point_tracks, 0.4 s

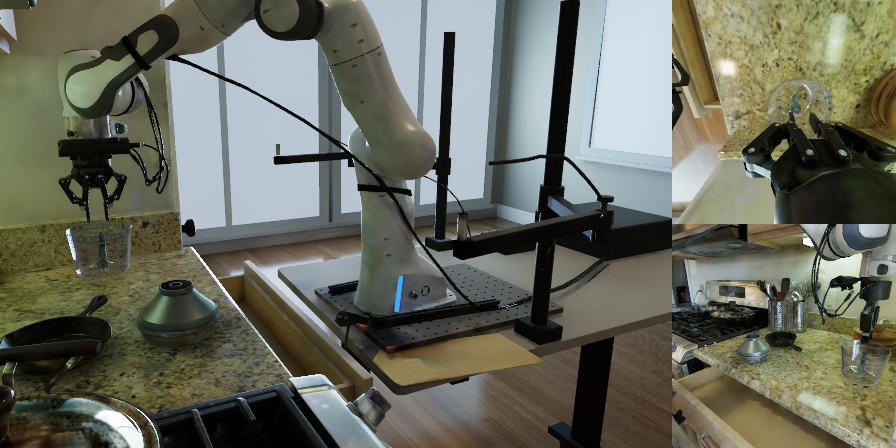R -525 -18 1212, 0 97 25, -90 11 -41, 32. Camera 416, 0 -97 -25
0: (91.3, 161.2, 1.182)
1: (110.1, 214.4, 1.223)
2: (84.4, 216.8, 1.201)

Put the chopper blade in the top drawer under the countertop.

0: (94.7, 178.5, 1.189)
1: (113.1, 230.8, 1.230)
2: (87.9, 233.4, 1.209)
